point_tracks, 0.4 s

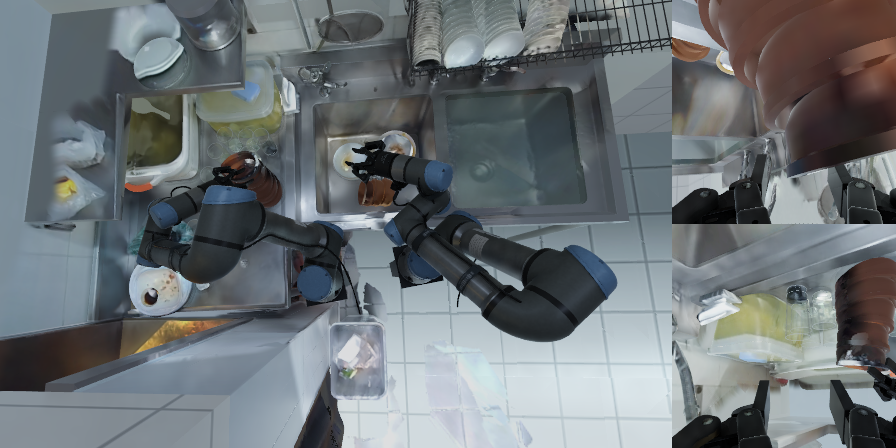R 52 -212 1036, -72 -29 63, -45 89 -10, 43. L -311 -167 1132, 65 -48 59, -61 -79 3, 43. Camera 1660, -10 -15 -98
0: (383.1, 164.0, 0.961)
1: (356.8, 148.8, 1.039)
2: (348.1, 165.9, 1.033)
10: (216.6, 190.3, 1.061)
11: (241.1, 168.8, 1.133)
12: (252.0, 183.2, 1.131)

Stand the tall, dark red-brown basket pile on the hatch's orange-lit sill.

0: (383.0, 164.0, 0.961)
1: (356.8, 148.8, 1.039)
2: (348.1, 165.8, 1.033)
10: (217.9, 189.5, 1.065)
11: (242.2, 168.2, 1.137)
12: (253.1, 182.4, 1.135)
